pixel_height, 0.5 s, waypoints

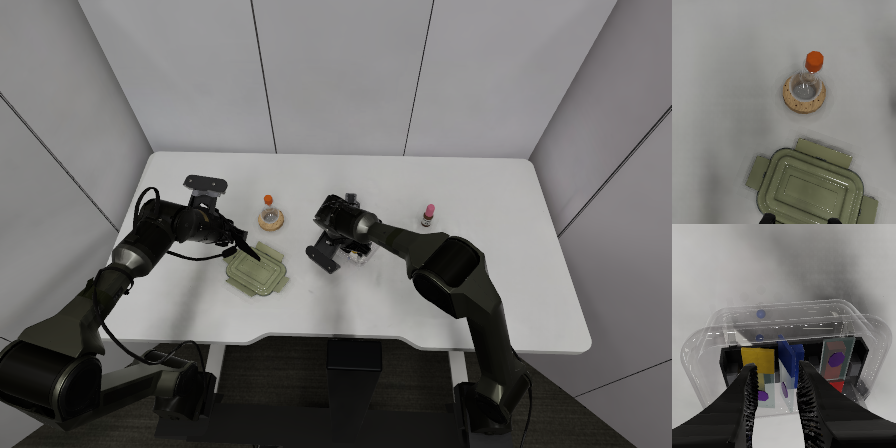R 24 826 500, 14 95 29, -79 -7 61, 19. L -235 701 455, 12 87 48, 97 1 -26, 23. Camera 910, 0 83 56, 100 0 0

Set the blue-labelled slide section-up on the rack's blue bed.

R347244063496500505501 L225230209500500500499
